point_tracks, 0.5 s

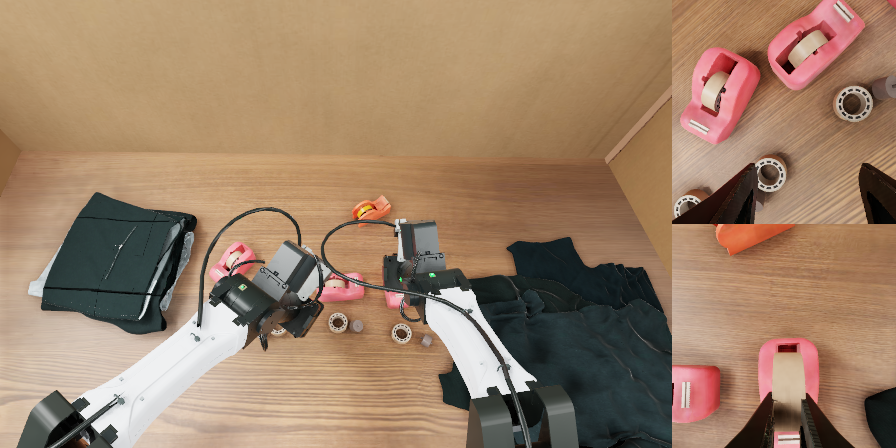R 133 85 854, -6 -5 100, 100 -3 5, 15. L -66 150 789, 22 17 96, 80 53 -28, 57. Camera 889, 2 -49 -87
0: (416.4, 276.4, 0.734)
1: (393.3, 266.4, 0.853)
2: (410.3, 265.8, 0.855)
10: (278.3, 304.7, 0.674)
11: (317.0, 316.3, 0.778)
12: (284.8, 292.3, 0.800)

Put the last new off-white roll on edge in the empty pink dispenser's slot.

0: (414.6, 278.0, 0.747)
1: (394.6, 269.9, 0.866)
2: (408.3, 269.5, 0.867)
10: (278.3, 305.0, 0.674)
11: (317.2, 316.7, 0.778)
12: (284.6, 292.2, 0.800)
